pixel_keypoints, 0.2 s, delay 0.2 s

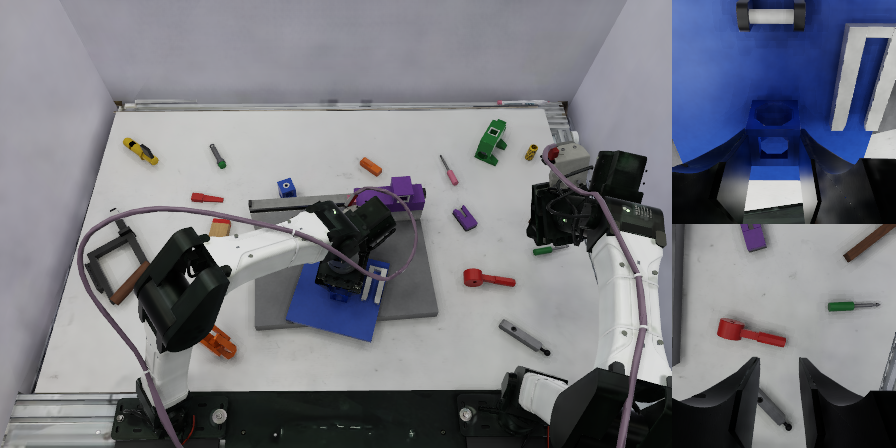R 358 6 876, -13 -14 98, 98 -17 11, 30. L 10 120 968, 7 29 96, 97 22 -13, 34. Camera 954, 0 -52 -86

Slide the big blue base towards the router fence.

R745522500689509500717502500 L519570490523588495514586489
